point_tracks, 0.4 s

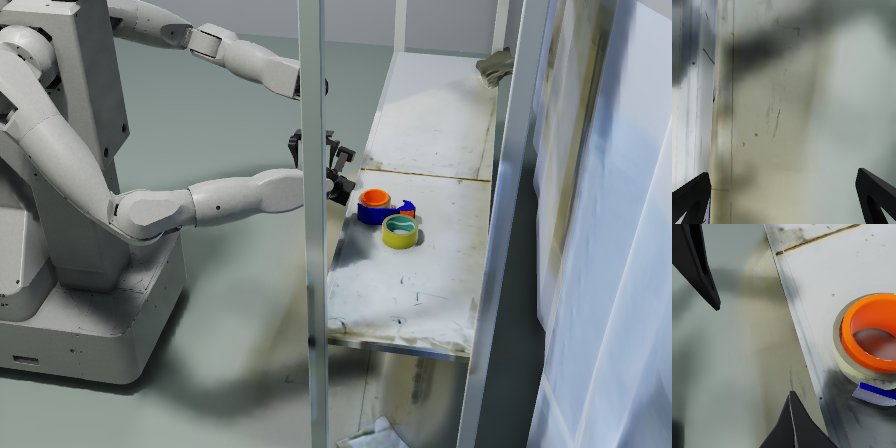R 7 -92 2205, 19 3 98, 90 40 -19, 0. L -62 -163 2293, -3 95 30, -99 -6 8, 89. Base. Camera 1372, 0 -79 -61
0: (329.4, 185.6, 2.087)
1: (335.2, 187.4, 2.207)
2: (342.0, 190.4, 2.203)
10: (314.7, 121.2, 2.258)
11: (293.9, 163.4, 2.298)
12: (333.3, 165.6, 2.289)
base: (0.000, 0.000, 0.000)

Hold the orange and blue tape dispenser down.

0: (329.4, 185.6, 2.087)
1: (335.2, 187.5, 2.206)
2: (342.0, 190.5, 2.203)
10: (314.7, 121.1, 2.258)
11: (293.9, 163.4, 2.298)
12: (333.3, 165.5, 2.289)
base: (0.021, 0.000, 0.000)
